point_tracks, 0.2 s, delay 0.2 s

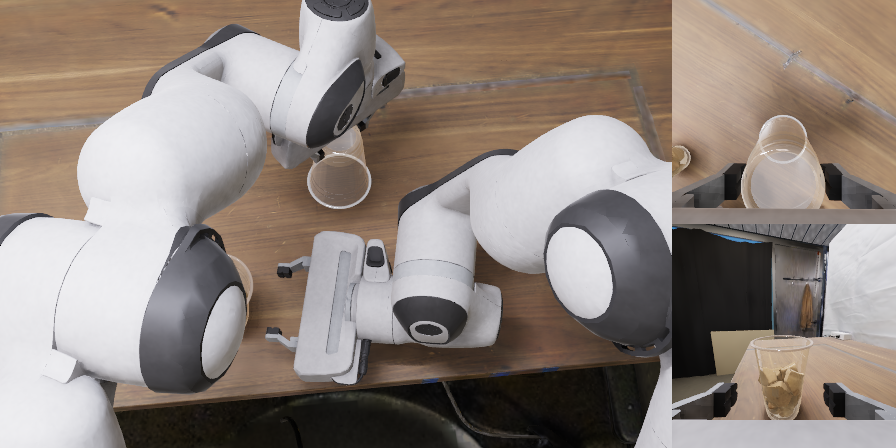R -74 104 1111, -98 -4 22, 13 -89 43, 77. L 4 -119 1152, 1 44 90, 78 -57 27, 64. Camera 1145, 0 -43 -90
0: (369.4, 308.0, 1.085)
1: (274.5, 336.8, 1.090)
2: (286.3, 268.8, 1.131)
10: (338.2, 87.2, 1.044)
11: (362.1, 121.7, 1.164)
12: (315.1, 154.6, 1.141)

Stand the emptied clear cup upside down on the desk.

0: (351.5, 311.0, 1.109)
1: (258.6, 339.4, 1.114)
2: (270.9, 272.2, 1.156)
10: (337.6, 91.1, 1.051)
11: (361.5, 124.6, 1.170)
12: (315.0, 157.7, 1.148)
